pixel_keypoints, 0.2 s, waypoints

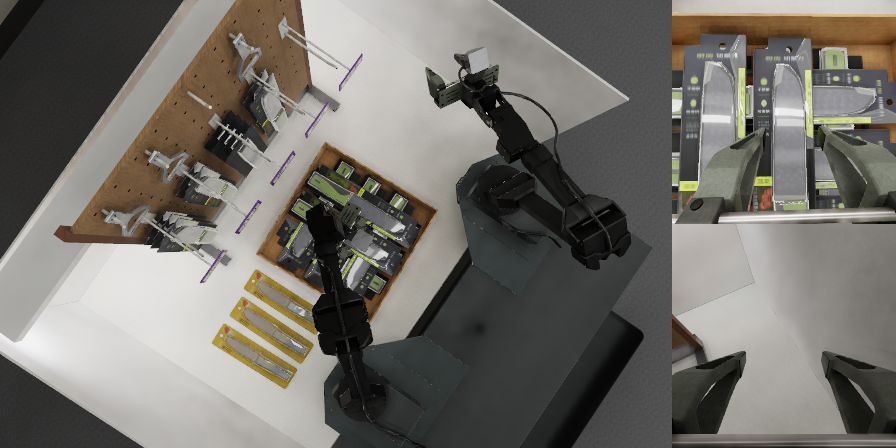R 247 -362 1184, -41 -69 60, 89 -44 11, 68. L 52 44 1363, 45 33 83, -51 86 -7, 53. Camera 1436, 0 -5 -100

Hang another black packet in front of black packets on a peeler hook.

R637307500589277500625252500 L500504501513545501528506501
